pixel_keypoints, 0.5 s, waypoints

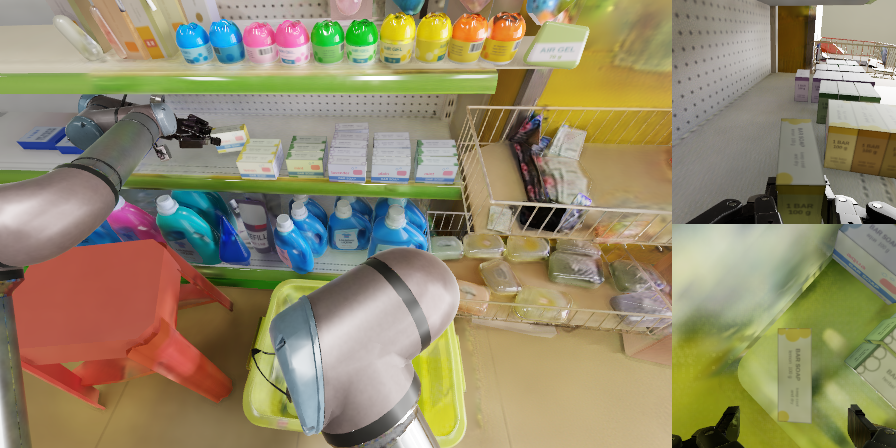R -72 476 893, -8 72 69, 80 -37 47, 87. L -344 -250 892, 93 16 34, 11 75 -65, 34. Camera 1093, -5 -65 -76

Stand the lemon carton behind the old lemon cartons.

R475719515464755522485731506 L344353511388374523389368498
